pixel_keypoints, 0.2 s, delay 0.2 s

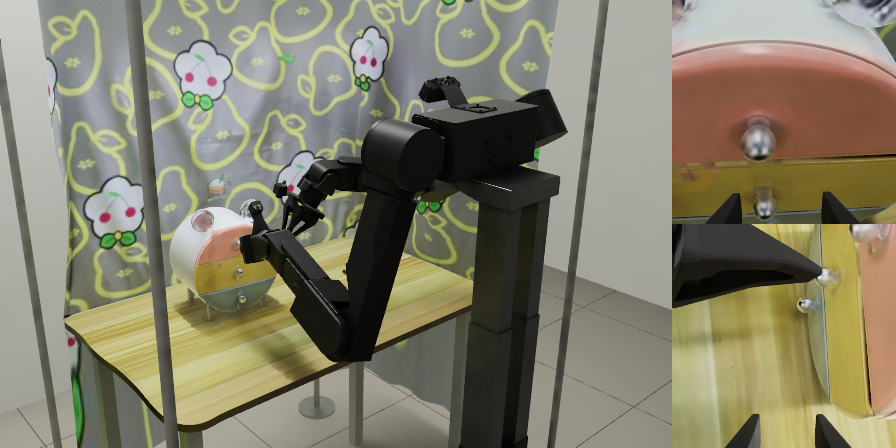R -120 23 1838, -53 84 12, -51 -43 74, 24. L -211 59 1803, -47 8 88, 86 -18 48, 34. Camera 878, 0 -94 -34

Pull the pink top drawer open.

R478453500457520498447507502 L430526496419527495402532497
